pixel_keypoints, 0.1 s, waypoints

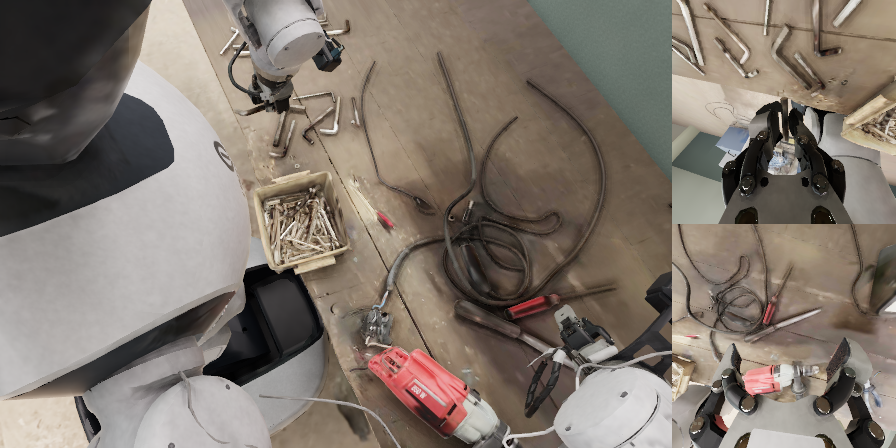R 331 155 536, 44 -7 90, 65 72 -26, 120. L -121 -221 786, -21 16 96, 48 88 -4, 9. Camera 775, 0 -33 -94

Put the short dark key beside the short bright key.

L428234523428294521423280520
